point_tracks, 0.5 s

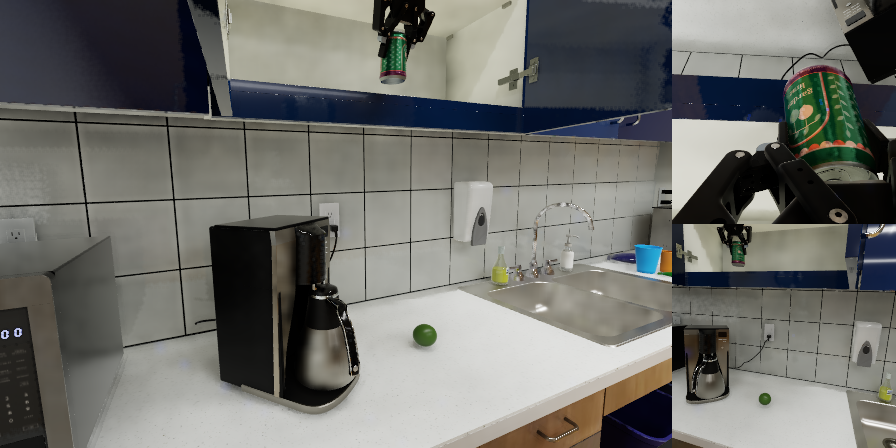R 123 -361 701, -20 84 50, -87 8 -49, 55. Camera 443, -2 -99 -13
0: (411.0, -11.8, 0.641)
1: (406.7, 58.5, 0.719)
2: (379.0, 52.5, 0.683)

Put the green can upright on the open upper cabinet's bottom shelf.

0: (404.3, -17.5, 0.655)
1: (394.7, 50.6, 0.723)
2: (381.5, 47.7, 0.706)
